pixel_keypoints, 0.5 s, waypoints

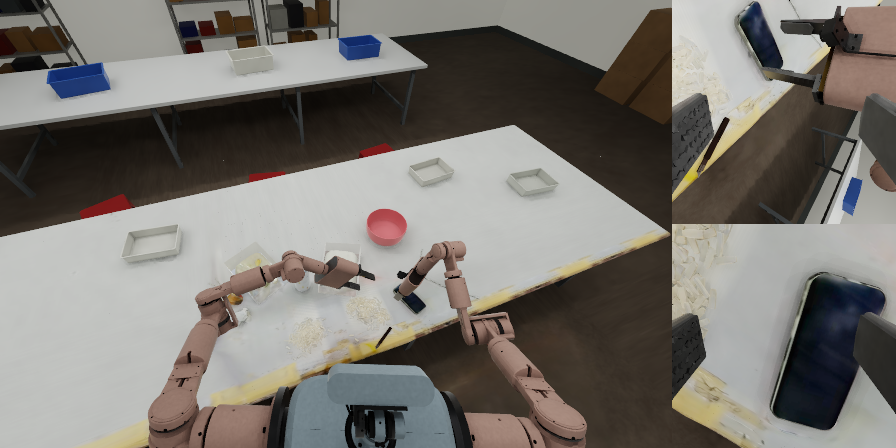R 285 287 1228, -21 60 77, 60 -55 58, 81. L 110 225 1105, 81 34 48, 58 -55 -60, 82. Camera 1206, 2 -65 -76

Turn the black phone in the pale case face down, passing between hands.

R581584525565615526582593518 L503575500538577497519596503
